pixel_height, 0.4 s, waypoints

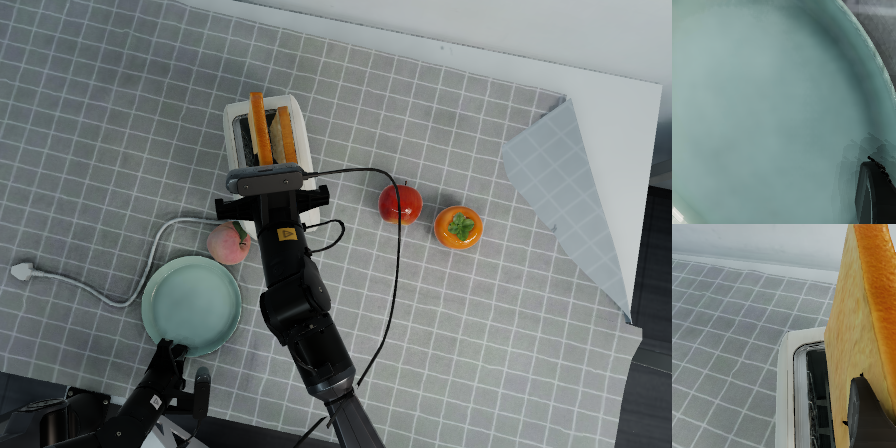R -94 651 149, -24 52 82, 97 18 16, 12. L -279 901 -146, 9 89 44, -17 45 -88, 5. Camera 922, 1 99 10, 100 -1 0

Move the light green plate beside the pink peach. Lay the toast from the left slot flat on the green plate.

R265163272500502501498 L180351021500501501495
